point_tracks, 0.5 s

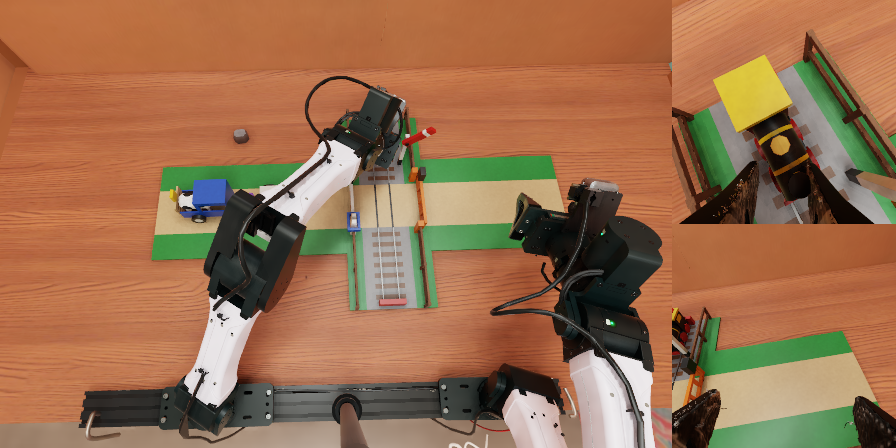R 345 -30 639, 9 -66 75, 99 17 2, 79. L 90 -180 841, 26 -28 92, 89 44 -12, 32. Camera 795, 0 -34 -94
0: (574.8, 258.7, 0.550)
1: (518.4, 200.2, 0.638)
2: (577.8, 210.5, 0.641)
10: (367.2, 144.9, 0.730)
11: (388.9, 144.8, 0.837)
12: (367.0, 134.8, 0.844)

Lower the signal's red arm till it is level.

0: (499.9, 223.6, 0.614)
1: (461.4, 168.2, 0.683)
2: (487.8, 181.0, 0.710)
10: (319.5, 167.7, 0.663)
11: (346.6, 157.3, 0.770)
12: (321.0, 150.3, 0.775)
